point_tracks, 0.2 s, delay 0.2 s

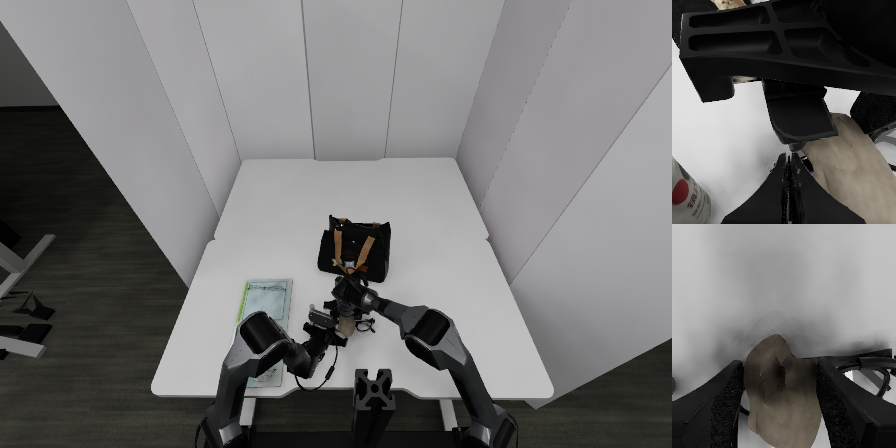R 36 302 1000, 3 57 82, 99 11 -12, 51. L -6 324 993, 38 -23 90, 91 26 -32, 0. Camera 973, -2 -69 -72
0: (346.6, 302.1, 0.901)
1: (336.2, 313.2, 1.004)
2: (357.5, 316.3, 0.995)
10: (318.3, 343.3, 0.885)
11: (336.9, 323.2, 0.990)
12: (331.4, 321.0, 0.996)

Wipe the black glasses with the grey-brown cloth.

0: (361.3, 301.0, 0.902)
1: (351.8, 312.7, 1.004)
2: (370.0, 315.3, 0.996)
10: (317.9, 345.8, 0.888)
11: (336.0, 327.1, 0.995)
12: (330.5, 324.8, 1.001)
